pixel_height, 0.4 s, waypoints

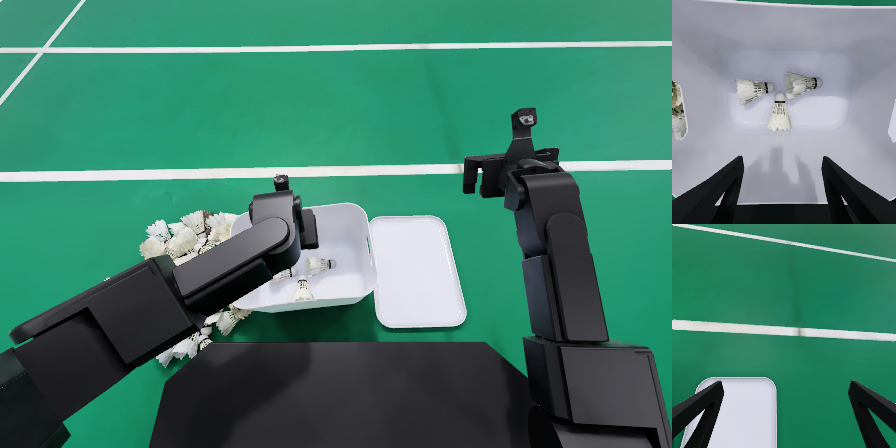R 304 428 383, 11 54 83, 98 -17 -1, 99. L -86 547 271, 1 99 17, 99 -3 13, 60. Base. Camera 798, 0 86 50, 100 0 0

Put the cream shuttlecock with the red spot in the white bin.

R496163369500500500500 L292243253501502501501 B500500500
